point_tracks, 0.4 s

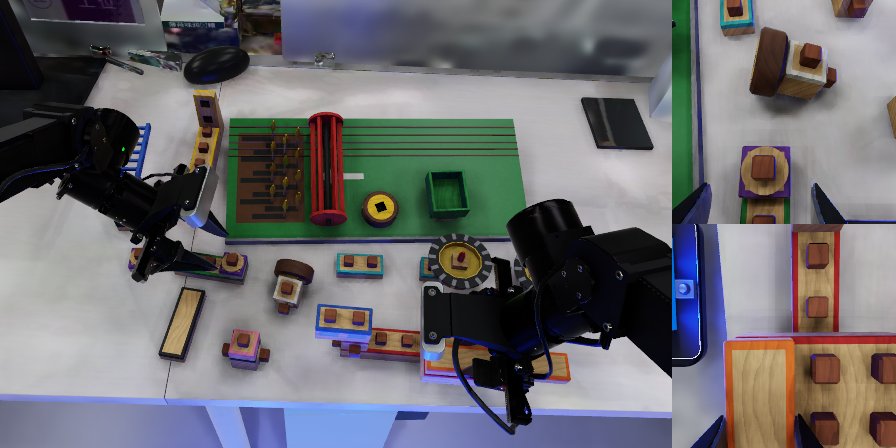R 148 149 655, -37 47 80, 7 -84 53, 31. L -158 32 754, 73 48 49, -15 80 -58, 49. Camera 701, 4 -57 -82
0: (538.3, 320.8, 0.559)
1: (469.6, 380.1, 0.641)
2: (467.2, 336.0, 0.668)
10: (129.5, 201.9, 0.696)
11: (206.0, 271.5, 0.734)
12: (220.4, 227.2, 0.774)

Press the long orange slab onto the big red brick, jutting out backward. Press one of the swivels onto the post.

0: (539.8, 318.7, 0.574)
1: (471.0, 366.1, 0.662)
2: (469.9, 349.4, 0.673)
10: (129.5, 202.0, 0.696)
11: (205.9, 271.9, 0.734)
12: (220.5, 227.1, 0.774)
